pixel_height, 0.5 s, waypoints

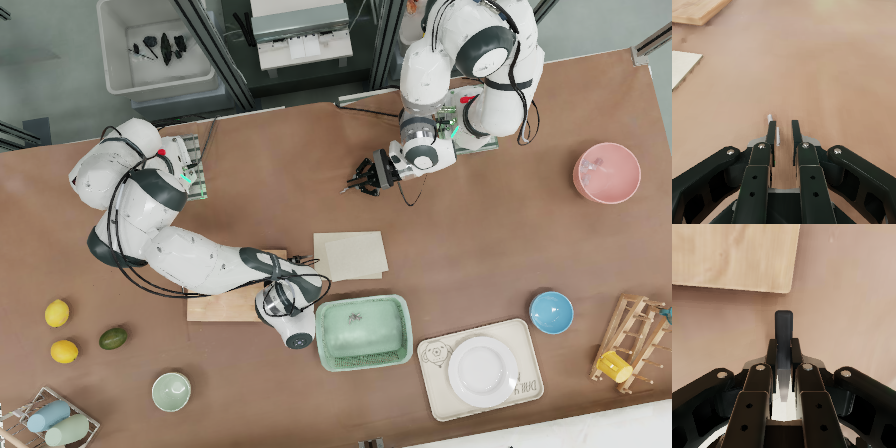R -132 1316 -19, -10 82 56, -13 -57 81, 12. L 50 1345 239, -85 48 -20, -23 -1 97, 16. Camera 1380, 0 100 8, 100 0 0

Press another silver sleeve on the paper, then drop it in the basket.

R297260064500500500488 L349187016499499498499
